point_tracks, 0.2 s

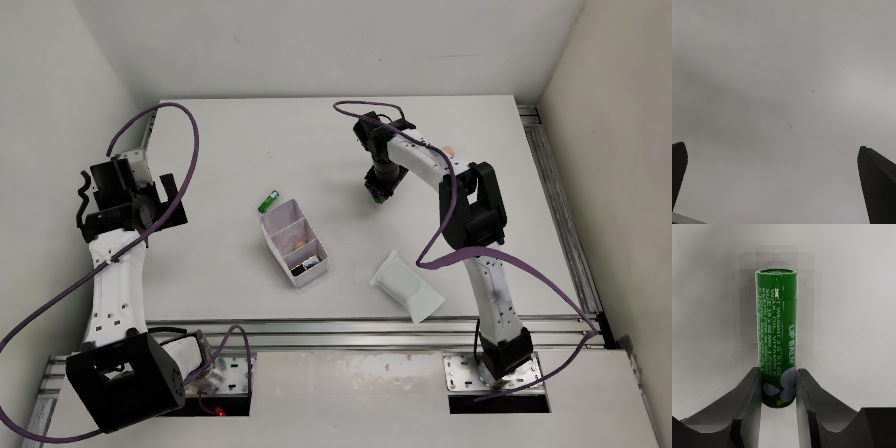R 114 -74 1078, 17 27 95, 78 55 -29, 18. L -378 -11 880, -23 -19 95, 95 -26 17, 90. Camera 939, -1 -50 -86
0: (377.1, 177.8, 0.964)
1: (374.6, 191.1, 1.083)
2: (386.7, 199.1, 1.072)
10: (143.0, 230.7, 0.765)
11: (181.7, 212.0, 0.889)
12: (127.6, 225.9, 0.870)

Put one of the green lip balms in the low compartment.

0: (374.6, 173.1, 0.908)
1: (369.5, 190.0, 1.026)
2: (375.7, 195.1, 1.021)
10: (143.0, 230.6, 0.765)
11: (181.7, 211.9, 0.889)
12: (127.6, 225.8, 0.870)
